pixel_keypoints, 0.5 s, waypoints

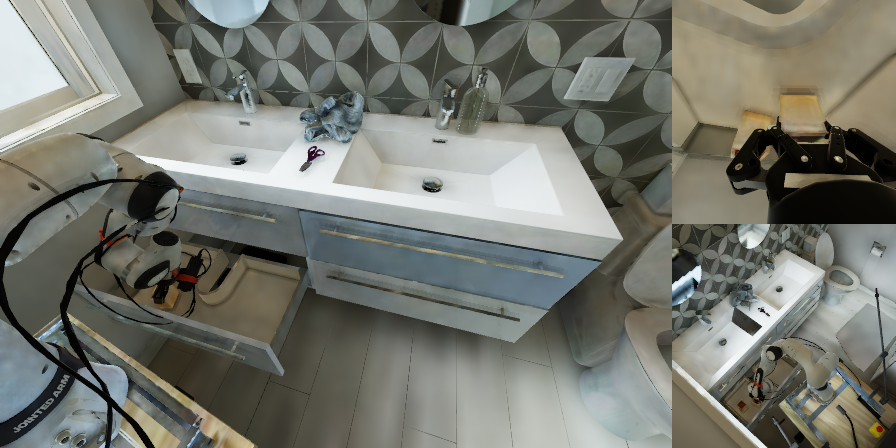R -656 267 1041, -42 65 64, 3 71 -70, 67. Camera 451, -5 -70 -71

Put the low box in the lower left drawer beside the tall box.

R330581511332598496327614524
